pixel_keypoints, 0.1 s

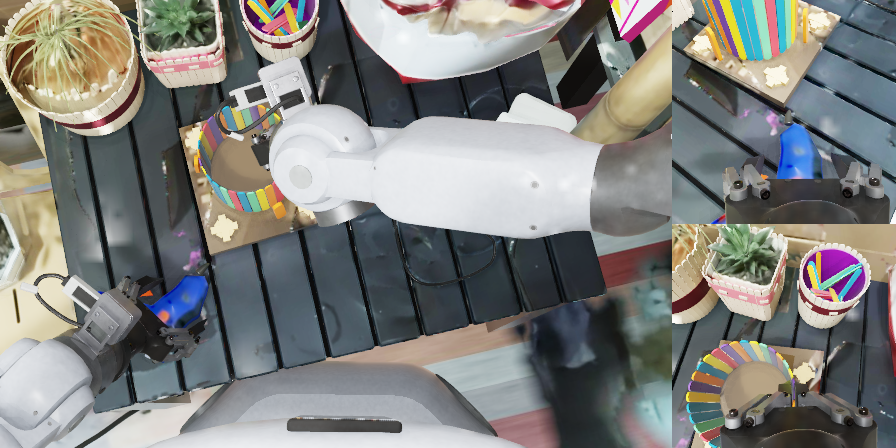R -63 -114 1169, -17 -19 97, 91 -42 7, 4. L -194 98 1230, 33 -22 92, 75 66 -12, 75. Camera 1240, 0 -18 -98

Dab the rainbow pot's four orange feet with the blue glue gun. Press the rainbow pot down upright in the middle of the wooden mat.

R461376502441365502455355501 L297661500375655500319576500
